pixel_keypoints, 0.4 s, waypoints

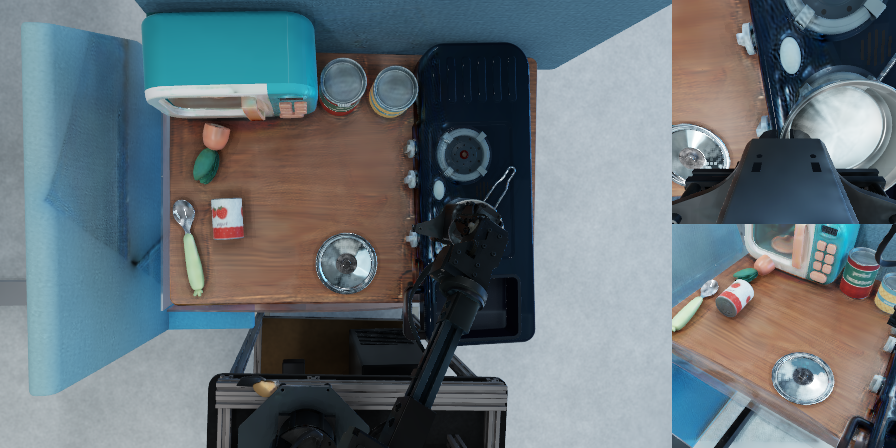R 149 10 662, -8 -3 100, 99 10 8, 8. Camera 743, 6 4 -100

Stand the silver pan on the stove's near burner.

R632516523585507518620512520
